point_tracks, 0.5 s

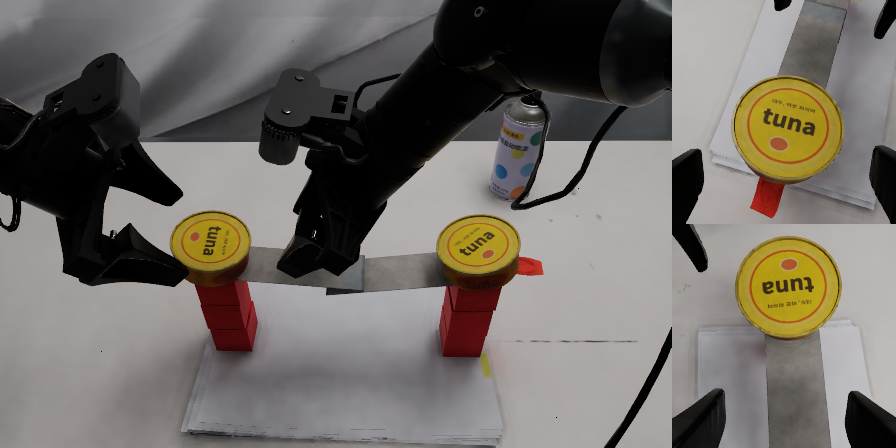R -31 8 441, -56 55 62, 13 -68 72, 64. L -150 3 441, 60 42 67, 26 69 -67, 93. Camera 488, -4 -73 -69
0: (386.0, 145.8, 0.367)
1: (291.8, 269.0, 0.411)
2: (309.2, 202.8, 0.471)
10: (27.5, 158.2, 0.360)
11: (168.7, 276.7, 0.403)
12: (164.2, 186.6, 0.479)

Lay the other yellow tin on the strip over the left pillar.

0: (575.7, 200.5, 0.284)
1: (434.9, 349.3, 0.328)
2: (433.3, 256.2, 0.390)
10: (-146.2, 186.3, 0.278)
11: (68.6, 313.7, 0.333)
12: (64.6, 195.0, 0.401)
